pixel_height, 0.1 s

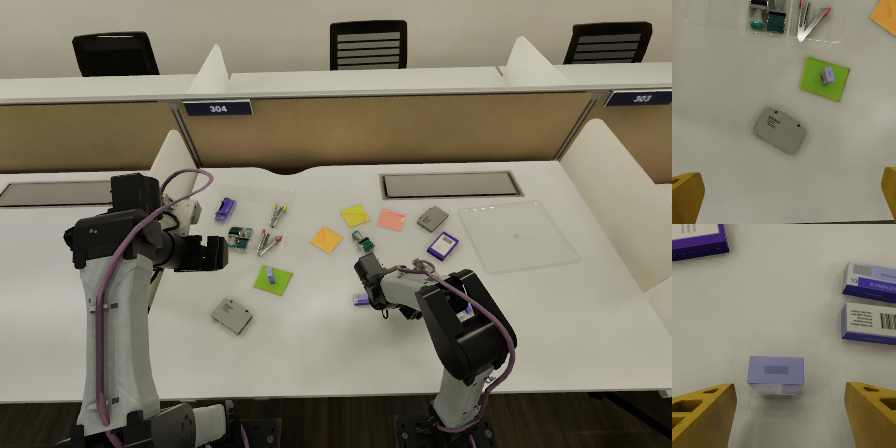R 210 809 403, 67 65 37, 53 -7 -84, 58. L -286 544 354, 2 89 45, 100 -3 2, 91. Camera 858, -1 78 62, 100 2 0

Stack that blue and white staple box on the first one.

R420289055517503489501 L195257314500500500501
